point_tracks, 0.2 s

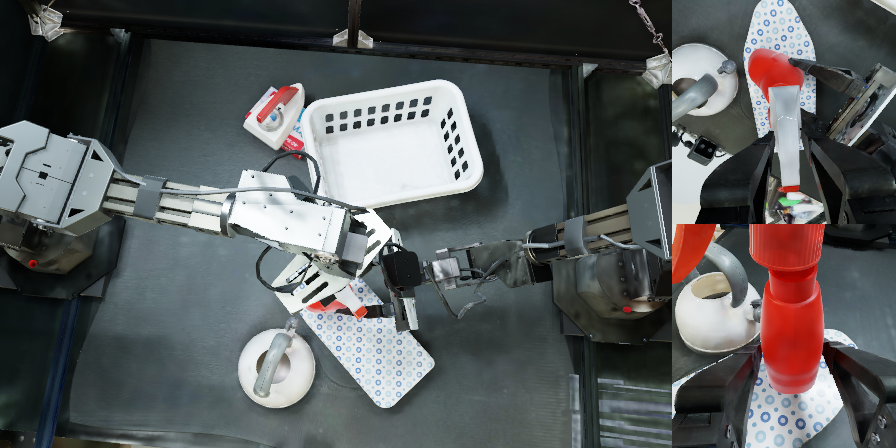R 6 107 866, -94 23 27, -16 -96 24, 45. L 1 79 747, 1 28 96, 78 -60 17, 20. Camera 956, 1 -28 -96
0: (415.5, 277.5, 0.834)
1: (343.2, 314.3, 0.858)
2: (336.1, 272.7, 0.874)
10: (336.1, 264.1, 0.632)
11: (348.4, 274.0, 0.750)
12: (325.1, 292.5, 0.743)

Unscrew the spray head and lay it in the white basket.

0: (416.0, 279.2, 0.834)
1: (341.2, 301.7, 0.863)
2: (339.0, 288.9, 0.868)
10: (336.6, 262.4, 0.623)
11: (341.6, 277.1, 0.740)
12: (329.8, 286.6, 0.736)
